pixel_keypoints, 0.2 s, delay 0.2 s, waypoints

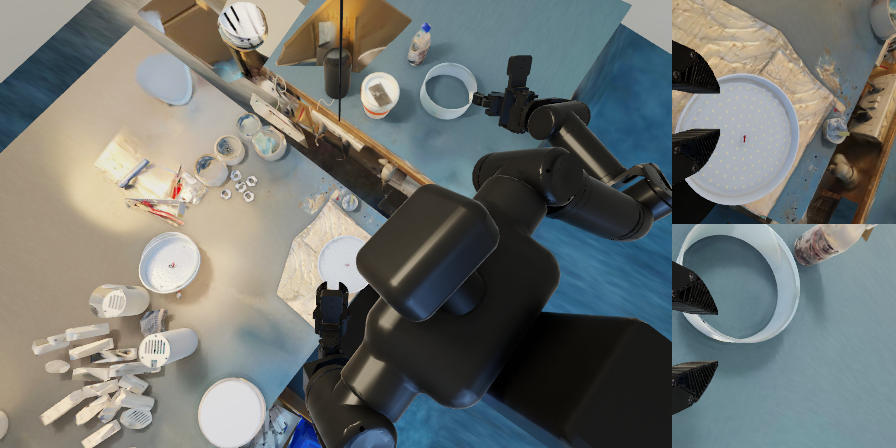R 460 -393 1117, -1 -47 88, 100 -2 0, 42. L -9 179 1019, 3 -48 88, 100 4 -1, 32. Camera 1140, 0 -20 -98

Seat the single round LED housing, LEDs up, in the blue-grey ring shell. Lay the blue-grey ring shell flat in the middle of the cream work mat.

R659299529636291526652290526 L485613530497571527477570527
